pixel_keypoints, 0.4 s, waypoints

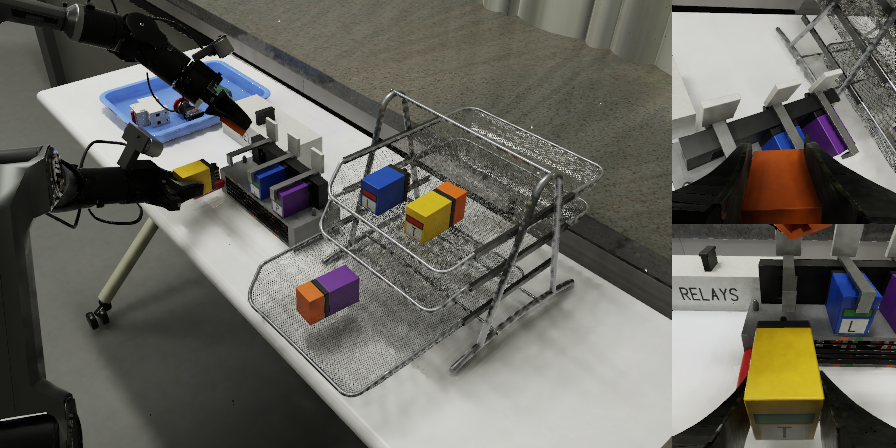R -248 -71 1121, 72 -8 69, 64 44 -62, 36. L -155 -174 1115, 77 58 27, 17 23 -96, 36. Camera 704, 1 -79 -61

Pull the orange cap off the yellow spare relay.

R287439494349425488360440497 L350269498411334507410331493
